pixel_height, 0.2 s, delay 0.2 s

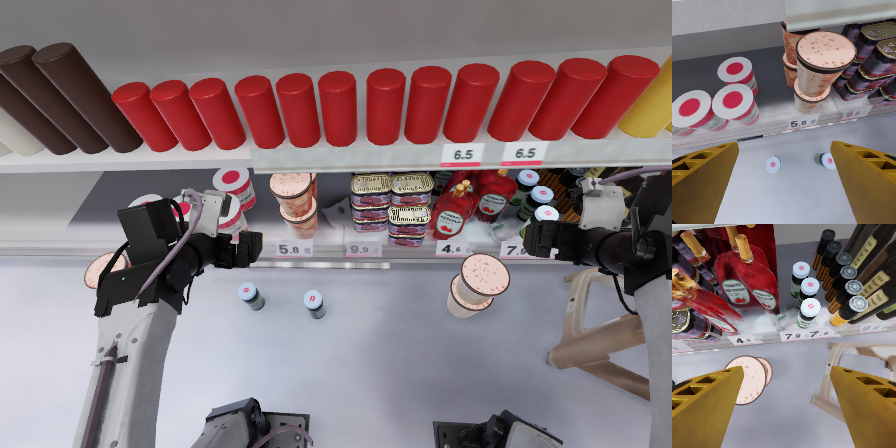R 370 486 282, 10 76 64, 99 -1 -15, 85. L -252 481 320, 15 64 75, 98 2 -21, 94. Camera 700, -7 82 57, 100 8 0

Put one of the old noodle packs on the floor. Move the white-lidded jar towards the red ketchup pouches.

R564243142524503497480 L251236162536529484500
